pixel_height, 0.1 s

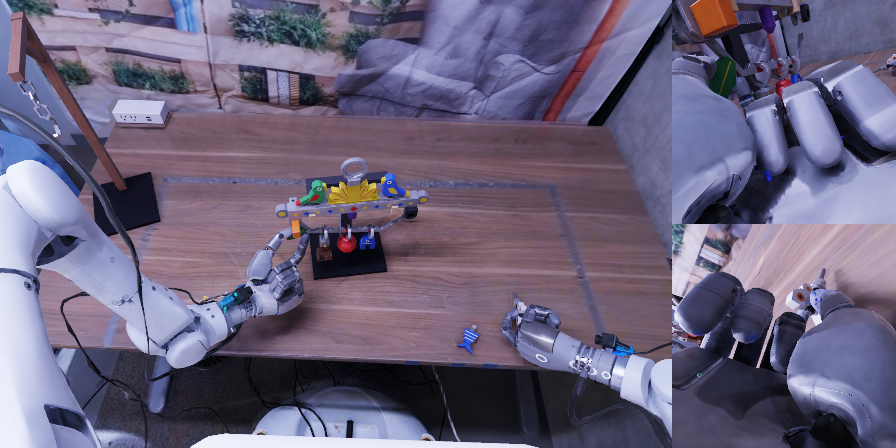R 386 847 374, 6 35 93, 100 1 -6, 7, tips -43 -157 234, -43 -170 235, -19 -135 143, 4 -133 146, 21 -137 140. L -76 708 480, 56 -64 53, 72 69 7, 21, tips -78 151 215, -80 184 217, -35 141 113, -14 141 110, 7 145 107. Camera 881, 0 81 58, 100 0 0

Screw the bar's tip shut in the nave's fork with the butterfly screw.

R521298087505499507493t500500500m500500500r500500500 L298234172500500500479t500500500i500501500r500500500l500500500
